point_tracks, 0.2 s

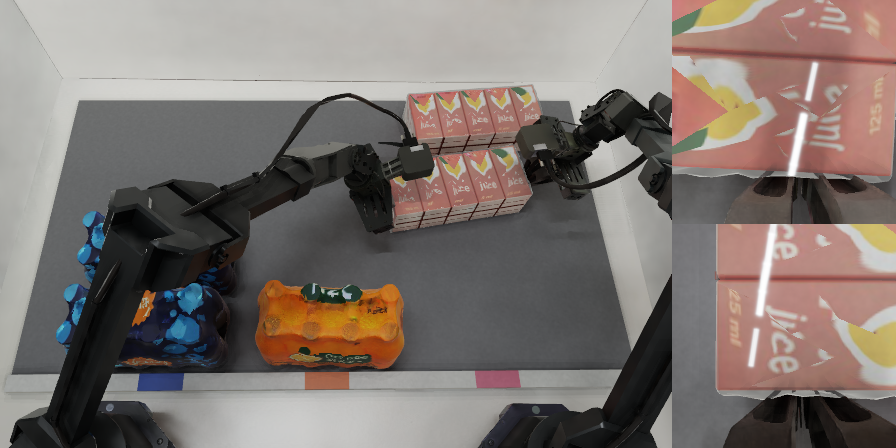R 340 -76 927, -43 44 79, -18 -90 40, 0. L 86 -31 908, 39 29 87, 19 90 -39, 0. Camera 852, 1 -42 -91
0: (578.4, 144.3, 0.832)
1: (527.0, 186.8, 0.923)
2: (523.3, 177.2, 0.931)
10: (361.5, 181.3, 0.803)
11: (386.3, 211.3, 0.904)
12: (383.7, 201.2, 0.912)

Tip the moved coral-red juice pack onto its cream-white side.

0: (578.5, 140.0, 0.838)
1: (526.3, 181.4, 0.929)
2: (522.8, 171.8, 0.936)
10: (356.6, 176.0, 0.808)
11: (382.3, 205.8, 0.909)
12: (379.7, 195.8, 0.916)
